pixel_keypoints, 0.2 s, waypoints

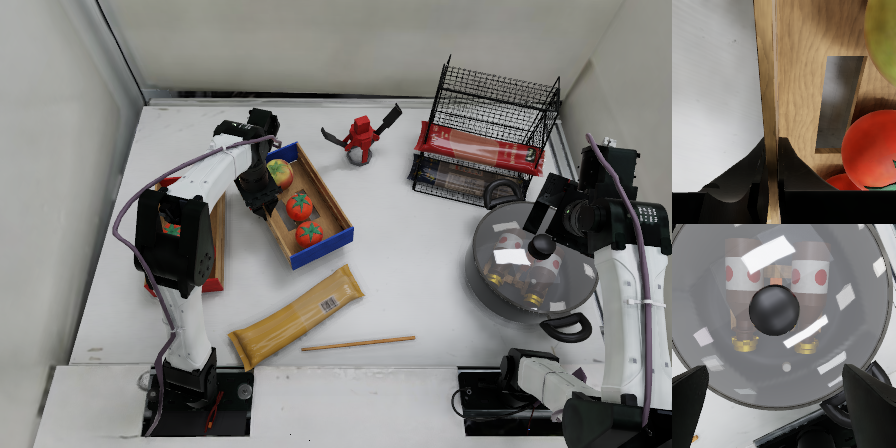R 397 20 809, 27 -4 96, 88 41 -23, 87. L -158 -26 1015, -8 37 93, 88 -42 24, 5. Camera 951, 1 -49 -87

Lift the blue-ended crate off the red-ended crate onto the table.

R739524500692497501754536499 L424447501431478501424483502
